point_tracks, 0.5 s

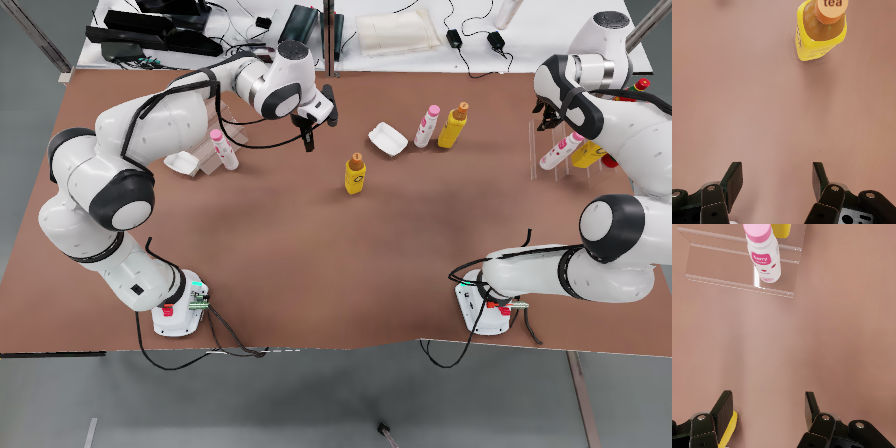R 629 -324 1058, 14 33 93, 1 94 -33, 64. L -92 -265 1087, 2 34 94, 20 92 -34, 59. Camera 1213, 1 -35 -94
0: (556.7, 93.1, 0.946)
1: (536.1, 108.4, 1.072)
2: (541.8, 131.2, 1.044)
10: (303.2, 116.7, 0.975)
11: (309.4, 151.3, 1.074)
12: (305.1, 130.6, 1.101)

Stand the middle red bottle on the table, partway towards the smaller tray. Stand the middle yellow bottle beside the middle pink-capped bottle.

0: (618.9, 76.0, 0.947)
1: (594.2, 95.1, 1.071)
2: (599.1, 116.8, 1.041)
10: (345.9, 124.6, 0.987)
11: (347.2, 158.3, 1.085)
12: (341.8, 137.6, 1.113)
